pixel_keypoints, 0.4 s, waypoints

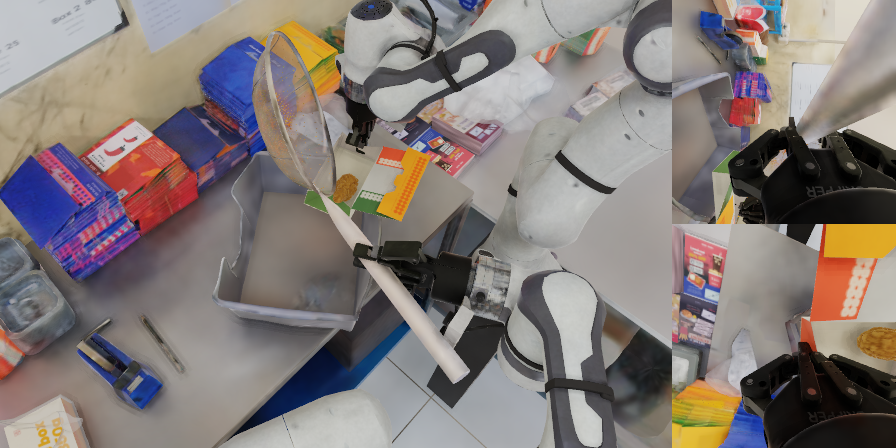R 56 -166 1170, 0 54 84, -41 77 -50, 2. L 40 50 835, -96 -23 18, -5 -49 -87, 31. Camera 1098, 0 -53 -85

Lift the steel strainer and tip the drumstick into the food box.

R539282539537339535537346537 L552543405478537487487545452
